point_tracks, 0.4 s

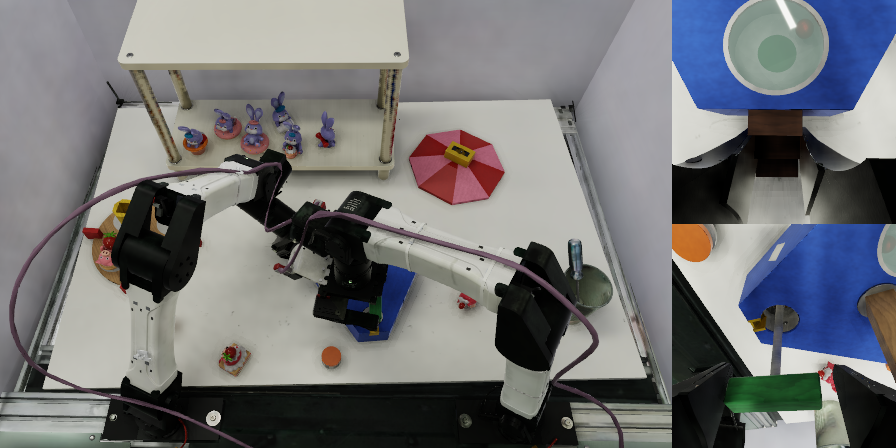R 63 131 876, 2 51 86, 21 -84 49, 83. L -40 63 1025, 75 59 30, -43 78 -45, 32. Camera 942, -1 -53 -85
0: (375.8, 270.4, 0.773)
1: (367.2, 328.7, 0.851)
2: (377.9, 273.8, 0.902)
10: (269.0, 220.3, 0.988)
11: (310.4, 266.2, 1.013)
12: (322.0, 245.1, 1.036)

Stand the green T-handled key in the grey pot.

0: (379.9, 270.4, 0.773)
1: (380.3, 328.2, 0.852)
2: (370.2, 272.0, 0.902)
10: (269.0, 220.3, 0.988)
11: (311.8, 263.7, 1.016)
12: (320.8, 247.5, 1.034)
